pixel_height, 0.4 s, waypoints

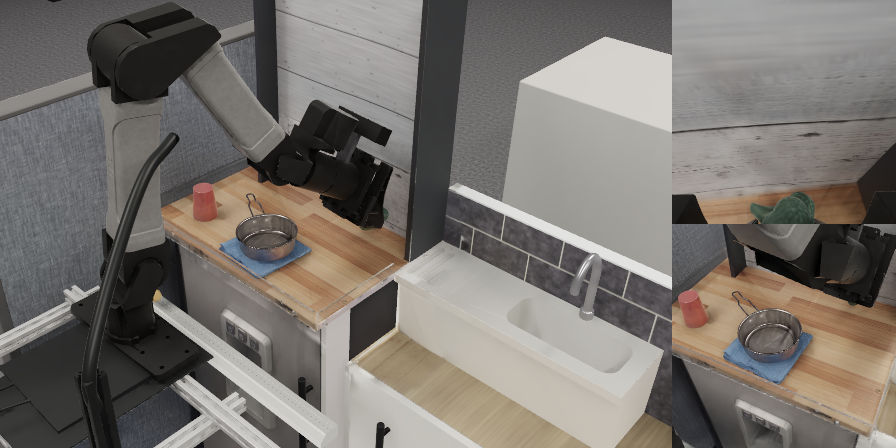R 58 692 1061, 62 55 56, 67 0 -75, 39. Camera 730, 1 55 83, 100 -1 0

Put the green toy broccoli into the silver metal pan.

R314187108501498499481
